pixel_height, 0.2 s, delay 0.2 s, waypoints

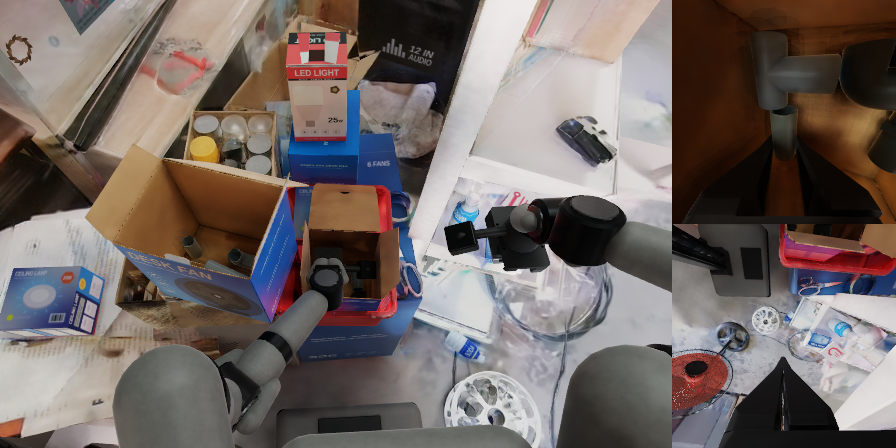R 272 648 290, 0 100 1, -6 -1 100, 0. L -18 982 404, 0 96 29, -1 29 -96, 27. Camera 1023, 0 87 48, 100 0 0

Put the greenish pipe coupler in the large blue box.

R499260375500500500500 L322265096500499501495
